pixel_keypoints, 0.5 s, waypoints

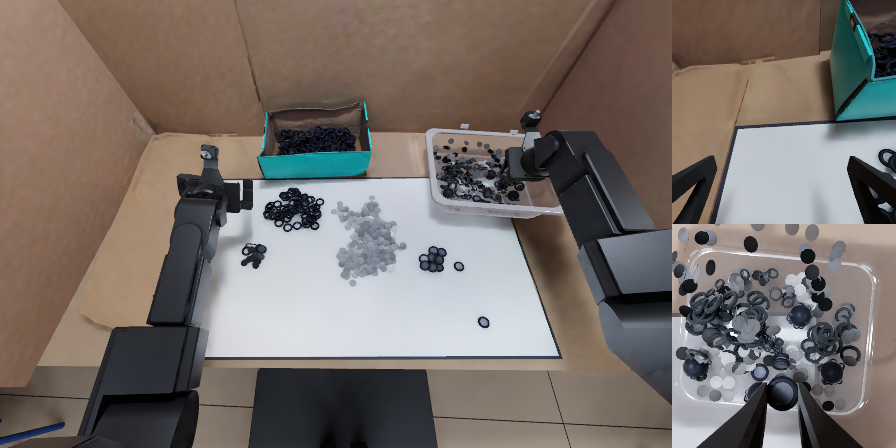R 410 -120 650, 1 9 100, 100 -1 -1, 22. L -260 -96 629, -12 -47 87, 98 6 17, 99. Base. Camera 605, 0 -50 -87

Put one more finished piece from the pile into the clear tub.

R690421589653443573667445571 L374470500416441501359435499 B500500500
